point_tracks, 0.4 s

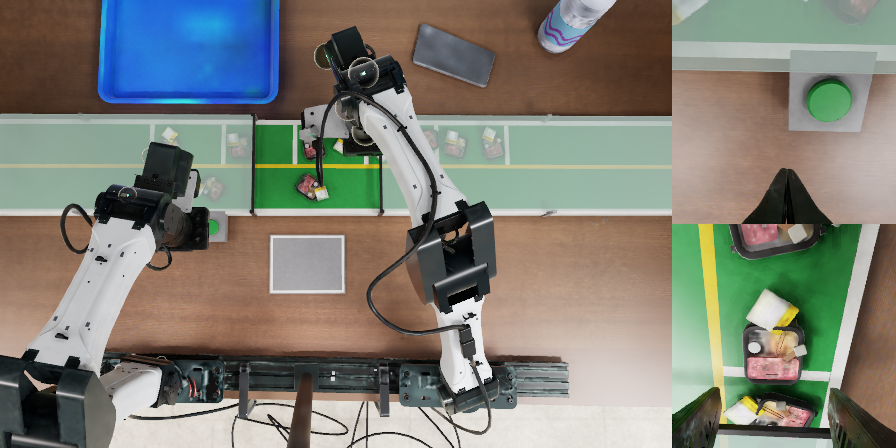R 40 -151 942, -2 12 99, -5 -99 11, 51. L -248 19 906, -3 15 99, 100 0 3, 0. Camera 998, 2 -12 -99
0: (364.2, 115.4, 0.823)
1: (360.3, 157.0, 0.938)
2: (358.1, 117.4, 0.946)
10: (167.5, 224.8, 0.788)
11: (193.7, 235.1, 0.907)
12: (181.7, 235.1, 0.906)

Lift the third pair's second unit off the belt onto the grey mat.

0: (364.7, 118.8, 0.833)
1: (362.1, 161.1, 0.947)
2: (359.4, 122.5, 0.957)
10: (167.5, 224.8, 0.788)
11: (193.8, 235.1, 0.907)
12: (181.7, 235.1, 0.906)
